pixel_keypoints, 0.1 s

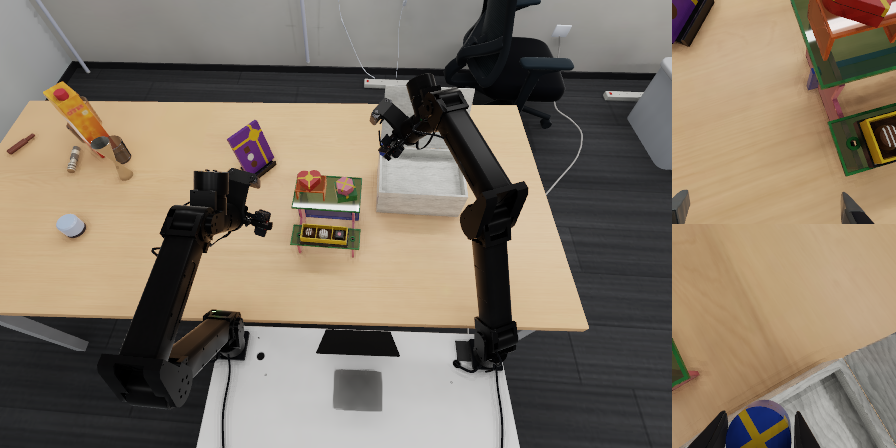R 134 -209 967, -46 16 87, 56 -71 42, 29. L -200 -26 852, 24 -13 96, 93 31 -19, 70. Camera 905, -2 -51 -86

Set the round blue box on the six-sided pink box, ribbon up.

R572362479539398481546382479 L389492500434493499398474501
